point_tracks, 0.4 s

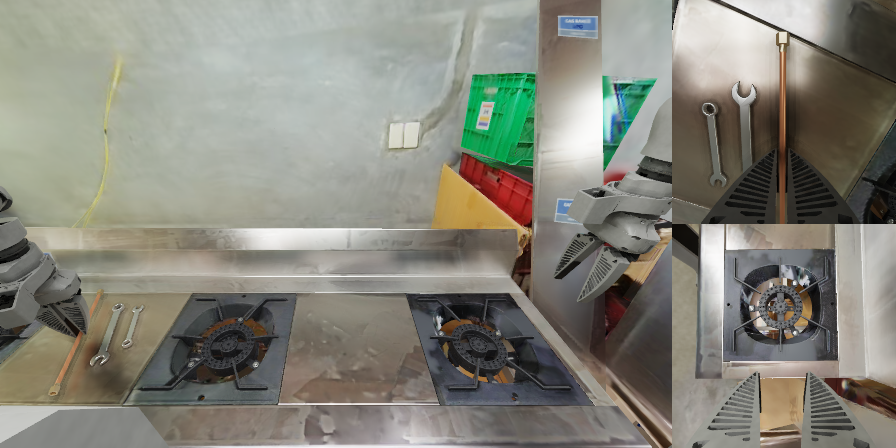R 495 126 567, -13 85 50, 0 -51 86, 59. L -590 242 623, -5 80 60, -92 19 -33, 10. Base. Camera 553, 0 -86 -50
0: (609.4, 236.7, 0.507)
1: (587.7, 298.4, 0.533)
2: (559.2, 271.9, 0.601)
10: (48.6, 296.3, 0.550)
11: (71.0, 331.5, 0.618)
12: (87.4, 327.3, 0.628)
base: (0.000, 0.000, 0.000)

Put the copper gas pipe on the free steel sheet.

0: (609.5, 236.7, 0.507)
1: (587.9, 298.5, 0.533)
2: (559.3, 271.8, 0.601)
10: (51.0, 299.9, 0.555)
11: (75.7, 333.8, 0.624)
12: (86.4, 331.1, 0.631)
